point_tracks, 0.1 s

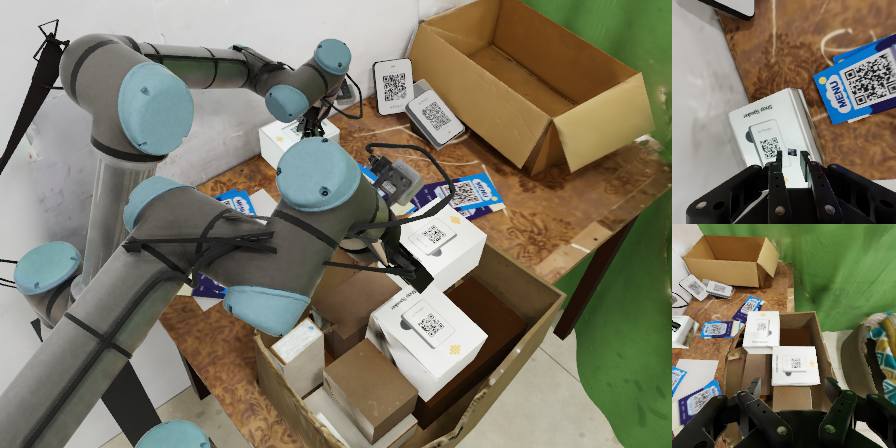R 84 52 865, 34 33 88, 65 59 -48, 88. L -79 -220 1504, -24 38 89, 28 91 -31, 27. Camera 1126, 0 -65 -76
0: (371.1, 233.9, 0.760)
1: (370.2, 238.3, 0.891)
2: (423.8, 285.7, 0.839)
10: (313.8, 106.7, 1.396)
11: (306.0, 142.0, 1.496)
12: (300.9, 125.2, 1.511)

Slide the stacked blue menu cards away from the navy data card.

10: (316.7, 99.4, 1.375)
11: (311.6, 143.2, 1.469)
12: (302.6, 112.1, 1.497)
